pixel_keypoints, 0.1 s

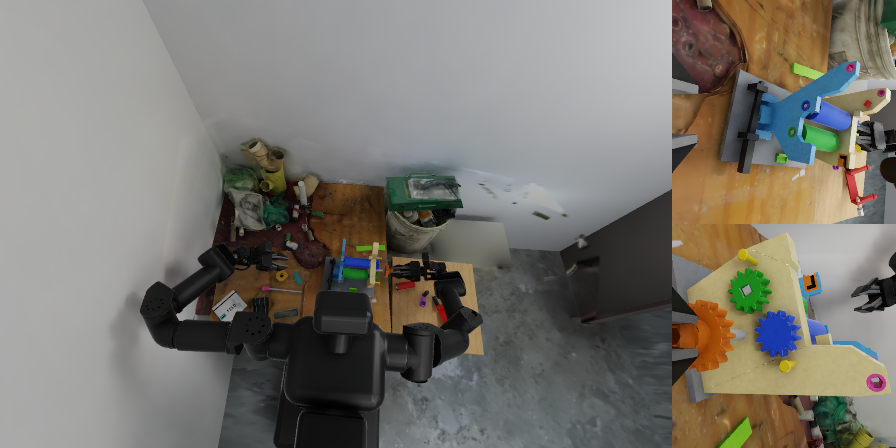R 273 225 1391, -97 5 25, 12 -76 63, 18. L -222 168 1267, 76 23 61, 11 88 -46, 30. Camera 1424, 2 -47 -88

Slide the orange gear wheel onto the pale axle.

R583570500556573504556568496 L423552500449568498449548502
